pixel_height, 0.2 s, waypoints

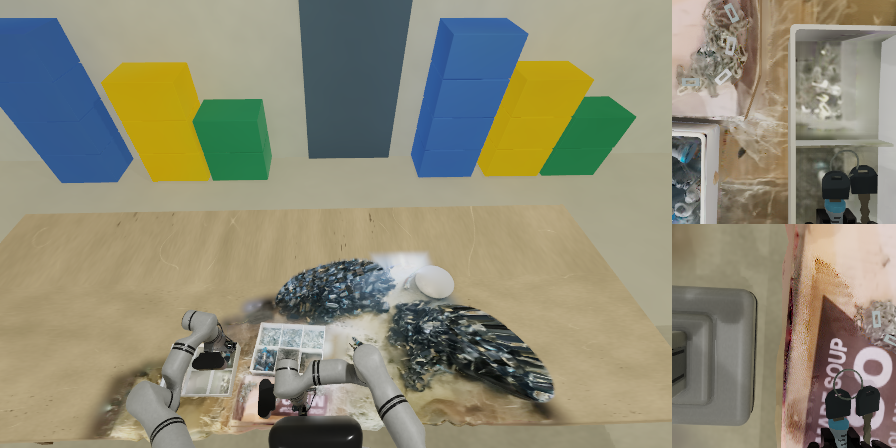R -92 1176 275, 7 100 1, -12 0 99, 13. L -386 1179 458, 1 99 14, -100 1 0, 13. Camera 1208, 1 73 68, 100 -1 0

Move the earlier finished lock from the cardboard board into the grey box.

R305406031500500500487 L228351027500500500487
